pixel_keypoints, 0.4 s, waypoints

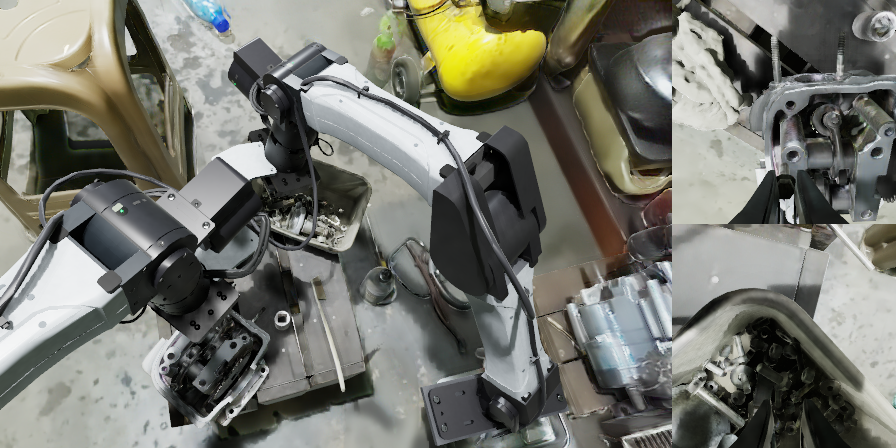R -96 -54 720, -30 45 84, -47 -84 28, 16. L -166 95 562, -10 35 93, 78 60 -15, 10. Camera 716, 11 -36 -93

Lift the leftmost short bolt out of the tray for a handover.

R454378500444464499433431501 L344589508371634506358618504
